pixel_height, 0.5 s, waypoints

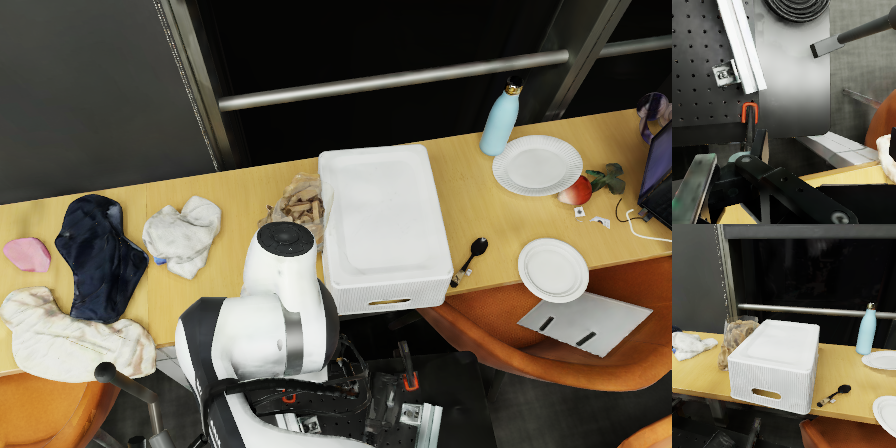R -130 869 180, -21 94 -26, -97 -24 -9, 88. Camera 1188, 0 89 46, 100 0 0

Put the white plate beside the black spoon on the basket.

R373316293523549519500
